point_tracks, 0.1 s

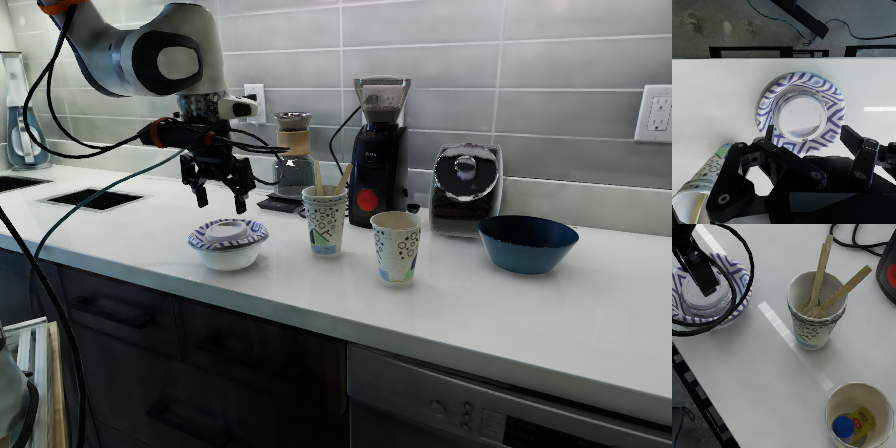R -214 -26 819, 5 91 41, -89 -14 43, 88. Camera 357, -2 -94 -34
0: (211.8, 147.8, 0.770)
1: (245.6, 214.0, 0.796)
2: (201.0, 206.6, 0.843)

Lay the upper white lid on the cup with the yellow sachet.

0: (213.9, 163.5, 0.781)
1: (248.2, 227.8, 0.808)
2: (204.1, 220.0, 0.855)
